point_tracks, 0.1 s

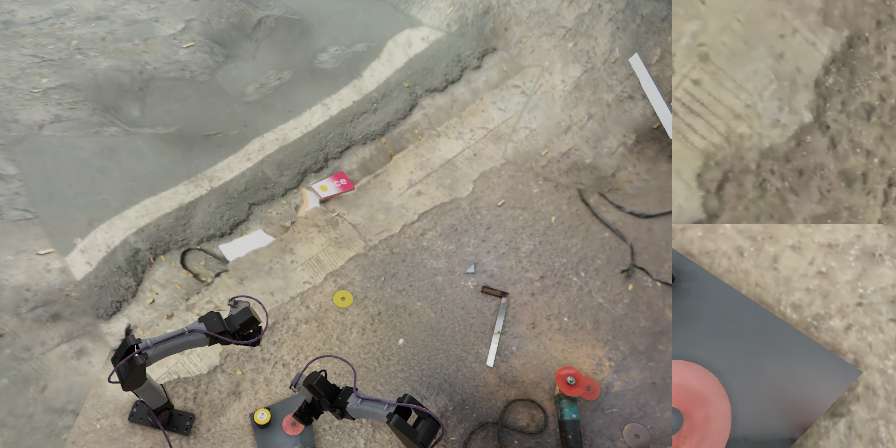R -92 536 1989, -51 20 84, 53 -69 49, 85. L -298 333 2030, 6 10 99, 99 12 -8, 92. Camera 1995, 0 -59 -81
0: (325.4, 401.2, 1.888)
1: (296.1, 414.8, 1.963)
2: (315.2, 386.2, 2.014)
10: (231.4, 334.0, 1.911)
11: (257.7, 333.7, 2.026)
12: (222.4, 328.9, 2.034)

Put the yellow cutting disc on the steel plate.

0: (328.5, 390.0, 1.889)
1: (298.2, 404.3, 1.962)
2: (319.5, 374.7, 2.017)
10: (231.3, 334.0, 1.911)
11: (257.8, 333.8, 2.026)
12: (222.3, 328.9, 2.035)
